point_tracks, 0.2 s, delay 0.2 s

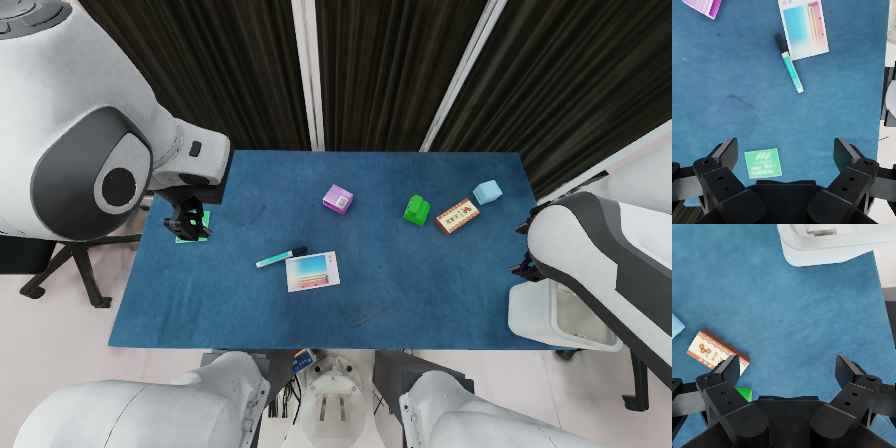R 377 54 552, 0 36 93, -36 87 -34, 85. L -228 -27 489, -2 36 93, -7 93 -36, 85. Camera 750, 0 -36 -93
0: (564.9, 230.5, 0.440)
1: (521.8, 228.1, 0.570)
2: (515.1, 273.7, 0.534)
10: (176.5, 174.8, 0.377)
11: (204.5, 236.6, 0.470)
12: (218.3, 184.3, 0.508)

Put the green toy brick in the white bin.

0: (536.3, 217.6, 0.472)
1: (501.8, 217.9, 0.601)
2: (493.5, 260.2, 0.566)
